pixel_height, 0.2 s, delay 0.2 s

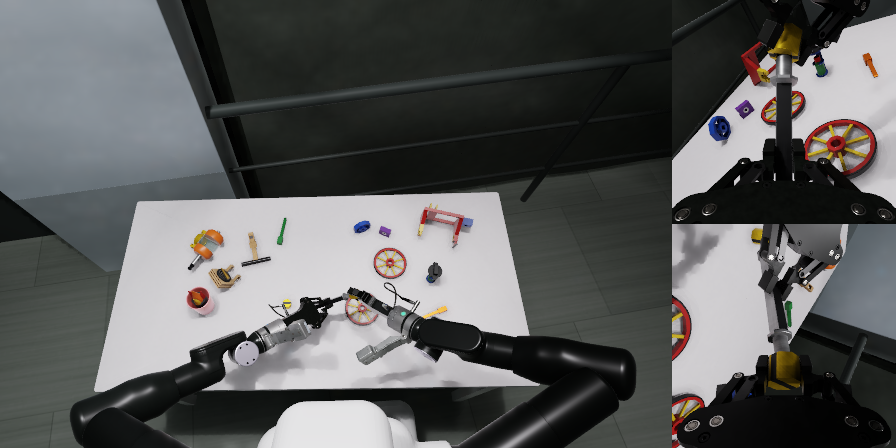R 51 1093 356, -66 51 56, -50 -84 18, 25. L -26 1146 348, 80 25 55, 42 42 -81, 12. Camera 1277, 0 89 46, 100 0 0

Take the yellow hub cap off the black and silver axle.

R356294185479509496484 L327304130500500500488
